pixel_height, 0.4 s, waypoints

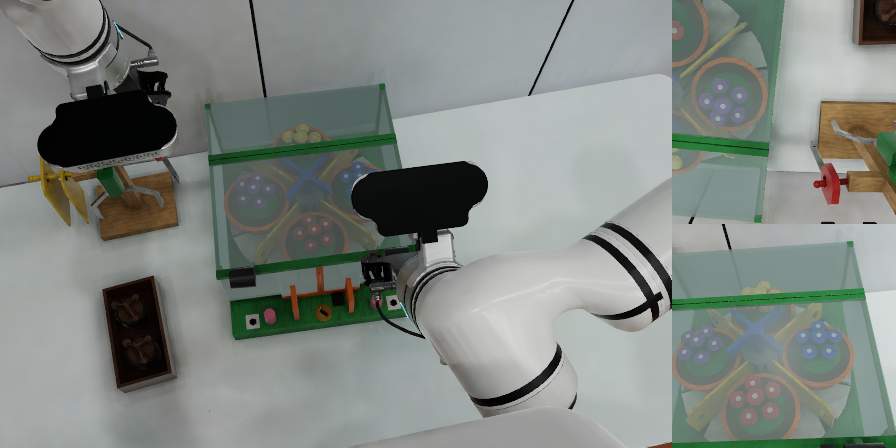R 66 627 255, -8 85 53, 99 1 15, 43. L -210 563 397, -7 95 31, -97 0 -22, 21. Camera 782, 0 90 43, 100 0 0

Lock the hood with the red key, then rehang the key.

R402262177500500500501 L149136167500500500499
